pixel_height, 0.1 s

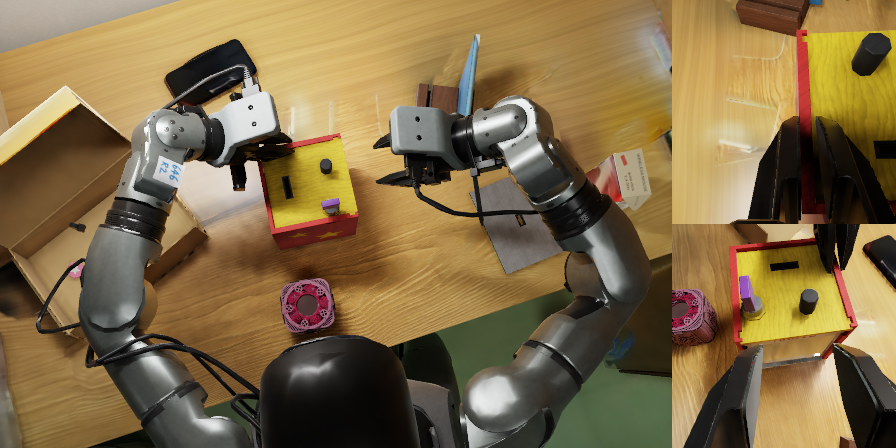R 57 747 220, -78 62 -5, -6 0 100, 36. L -67 804 259, 74 65 15, 21 -1 -98, 7. Camera 942, 0 98 19, 100 0 0

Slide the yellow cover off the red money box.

R384162195500500500499 L286144141501500499493
